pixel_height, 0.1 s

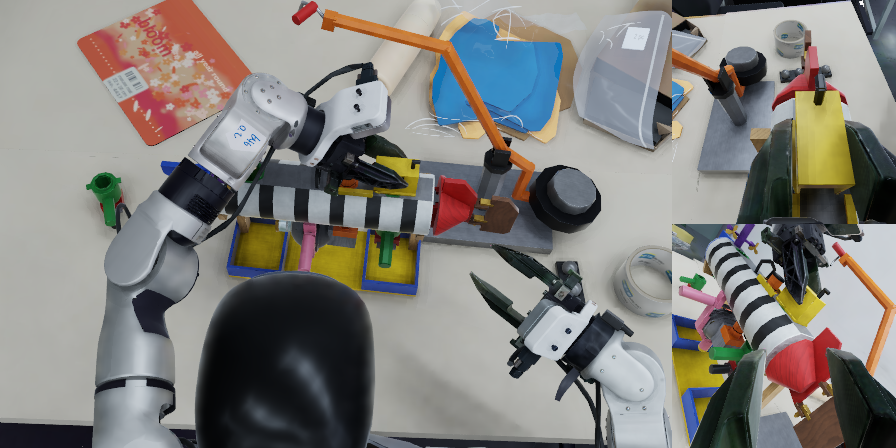R 156 660 330, -75 -6 66, 55 -61 56, 32. L 71 644 437, 86 50 -9, -11 1 -99, 23. Camera 893, 0 87 50, 100 0 0

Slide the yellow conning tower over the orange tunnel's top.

R488267233500500500501 L400173248499501500493
